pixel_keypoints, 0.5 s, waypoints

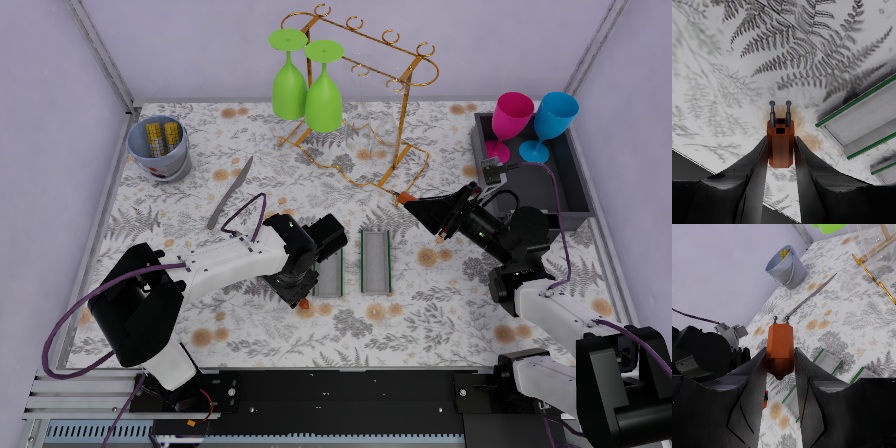R 143 -38 851, -75 -61 25, 45 -19 87, 20. L -80 145 949, -19 33 93, 66 -66 36, 20. Camera 945, -1 -50 -86

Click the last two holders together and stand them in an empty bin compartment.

R633530500577470510580467490 L462586470457582474448588484
